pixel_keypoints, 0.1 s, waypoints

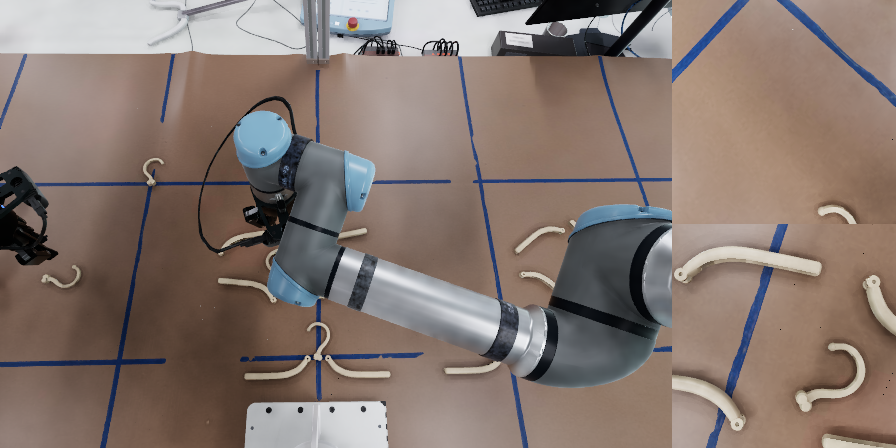R -108 -6 772, -3 35 93, -95 29 -14, 39. L -580 46 731, -3 35 93, 69 68 -24, 39. Camera 798, 2 -36 -93

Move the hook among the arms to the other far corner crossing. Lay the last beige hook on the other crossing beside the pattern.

R445471517463504511439506518 L158520514211565512203534513
